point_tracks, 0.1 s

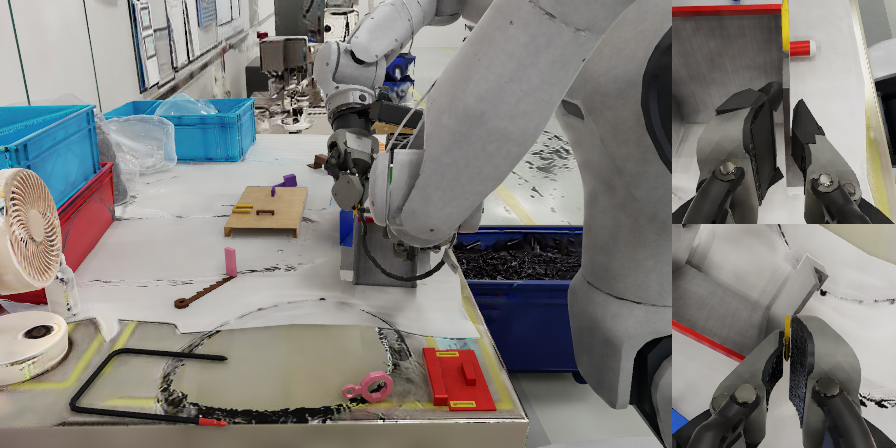R 30 -28 836, 4 90 -44, -90 -16 -41, 3. L 112 24 792, 10 22 97, 99 4 -11, 3. Camera 400, 0 -93 -38
0: (352.1, 134.5, 0.888)
1: (363.8, 205.7, 0.841)
2: (349.7, 202.9, 0.831)
10: (422.7, 221.7, 0.676)
11: (427.3, 242.3, 0.791)
12: (410.1, 241.5, 0.793)

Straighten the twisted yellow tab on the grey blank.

0: (355.1, 135.5, 0.891)
1: (363.7, 205.3, 0.839)
2: (350.5, 203.4, 0.834)
10: (422.6, 221.6, 0.676)
11: (426.1, 242.2, 0.791)
12: (411.2, 241.5, 0.793)
